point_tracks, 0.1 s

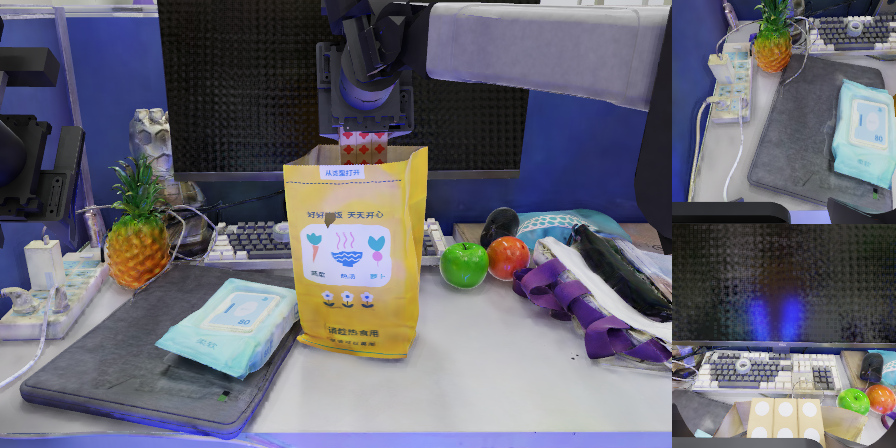R 32 -111 721, -2 -3 100, 100 -3 2, 53. L -305 16 586, -1 35 94, 100 1 0, 72. Camera 450, 0 -94 -35
0: (368.5, 120.5, 0.601)
1: (331.9, 135.3, 0.721)
2: (390.9, 133.5, 0.722)
10: (-37.4, 192.0, 0.473)
11: (79.2, 240.2, 0.586)
12: (-12.4, 239.7, 0.586)

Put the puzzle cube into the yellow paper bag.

0: (368.5, 120.5, 0.601)
1: (345.7, 134.8, 0.721)
2: (377.1, 133.8, 0.722)
10: (-37.4, 191.9, 0.474)
11: (79.6, 240.3, 0.586)
12: (-12.7, 239.7, 0.586)
